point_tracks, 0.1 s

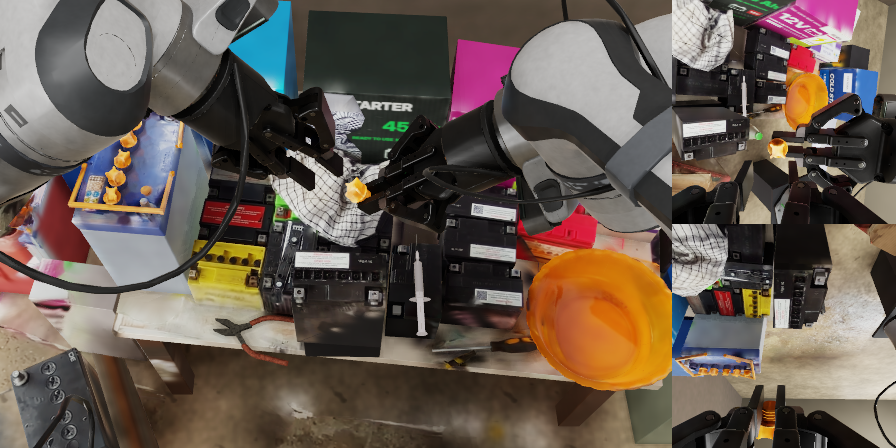R 39 -28 801, -74 33 59, -1 87 -49, 14. L -17 -55 754, 62 41 67, 79 -32 -53, 33. Camera 1049, -1 -49 -87
0: (466.6, 155.4, 0.731)
1: (371.8, 184.5, 0.810)
2: (372.3, 211.6, 0.793)
10: (234.8, 107.6, 0.674)
11: (340.1, 159.7, 0.740)
12: (299.1, 178.9, 0.768)

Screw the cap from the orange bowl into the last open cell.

0: (466.7, 155.5, 0.731)
1: (371.9, 190.1, 0.806)
2: (372.2, 206.0, 0.796)
10: (237.8, 120.2, 0.679)
11: (345.2, 165.7, 0.744)
12: (304.9, 185.6, 0.774)
